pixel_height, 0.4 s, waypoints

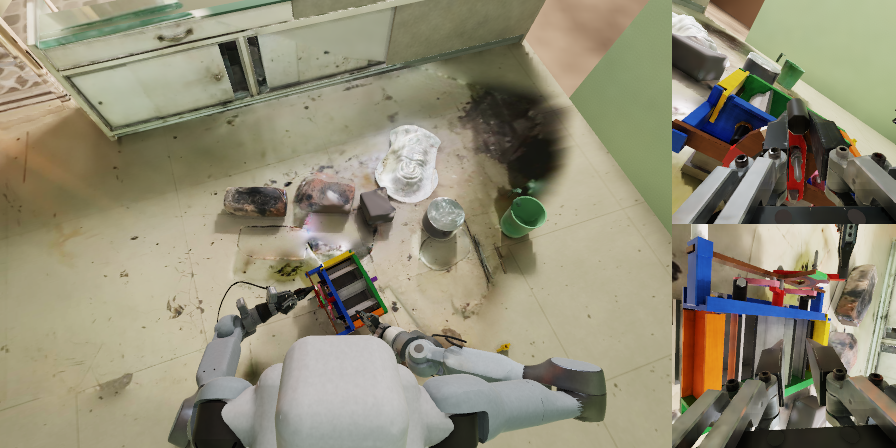R 98 1263 228, -54 66 53, -43 -75 50, 19. L -78 1310 321, 89 0 46, 38 -55 -74, 16. Camera 1509, 2 91 41, 100 -2 0

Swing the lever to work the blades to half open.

R359314246500500500501 L307288191488500494484
